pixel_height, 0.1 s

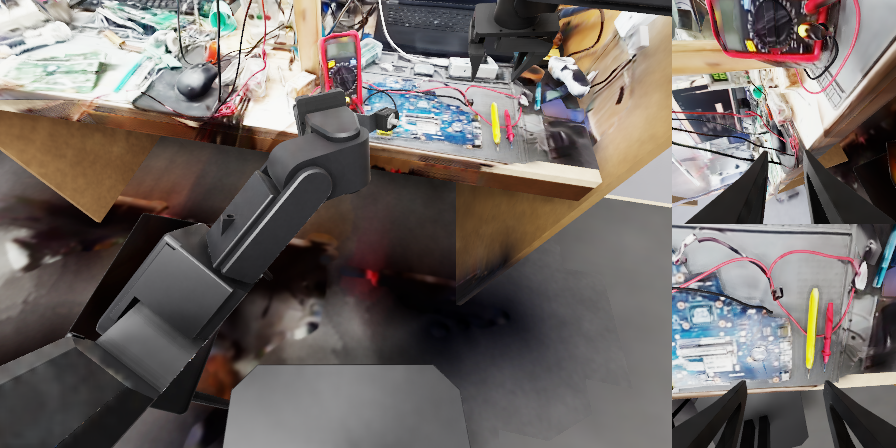R 259 296 461, 14 98 10, 98 -12 -18, 58. L -40 319 392, -30 35 89, 10 94 -33, 26. Base. Camera 411, 0 86 51, 100 0 0

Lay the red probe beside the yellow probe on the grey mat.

R491065127502499500502 L310113091500500500502 B500500501
